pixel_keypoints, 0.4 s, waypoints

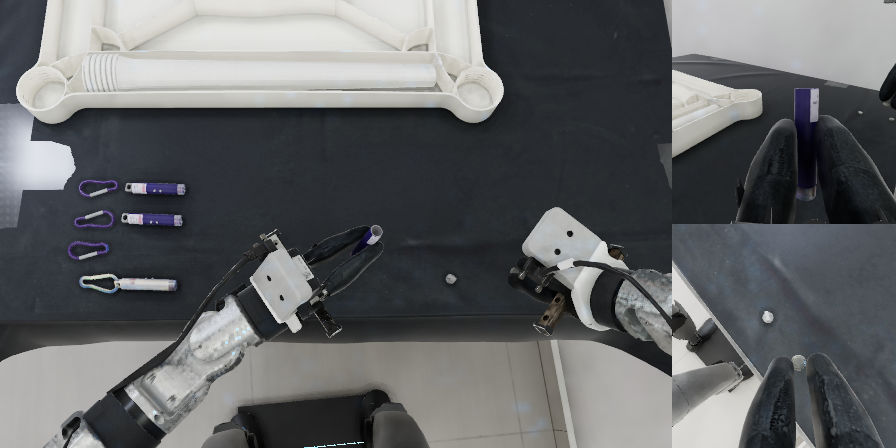R 193 51 639, -47 -12 87, 60 -77 22, 8. L 27 20 607, 82 -54 17, 57 80 -20, 11. Camera 719, 3 -26 -96

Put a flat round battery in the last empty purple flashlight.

R765603474658584477668556476 L425646510532550498519525494
